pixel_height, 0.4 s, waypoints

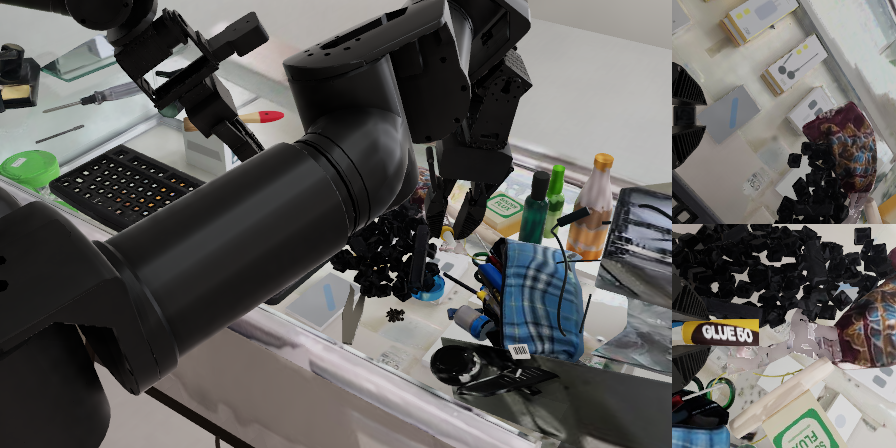R 142 599 809, -14 99 9, 99 14 3, 19. L -110 610 985, 52 84 14, 26 1 -97, 16. Camera 667, 0 59 81, 100 0 0

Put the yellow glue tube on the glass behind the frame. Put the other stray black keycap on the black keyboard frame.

R391179083527541506481 L207163064500501499484
